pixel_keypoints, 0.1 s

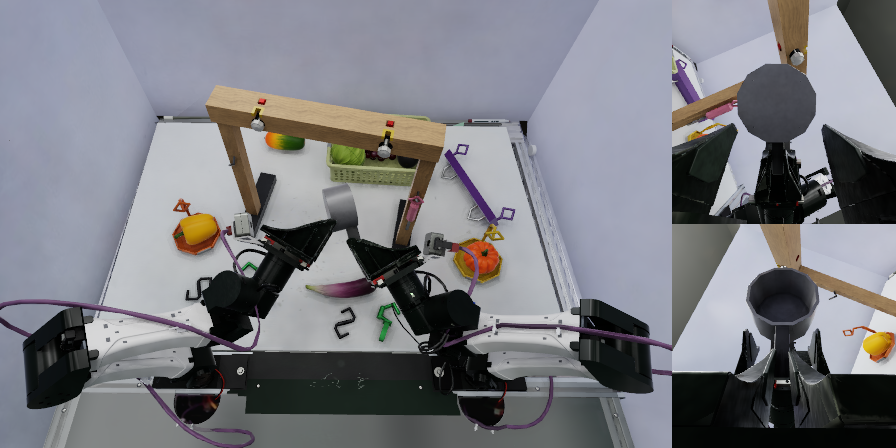R 37 33 723, -50 -86 7, -6 11 99, 14. L -18 4 722, 51 -85 11, 4 -11 -99, 90. Camera 944, 1 -51 -86

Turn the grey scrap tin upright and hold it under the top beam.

R552600500516515515517516496 L456590501491500532489507475
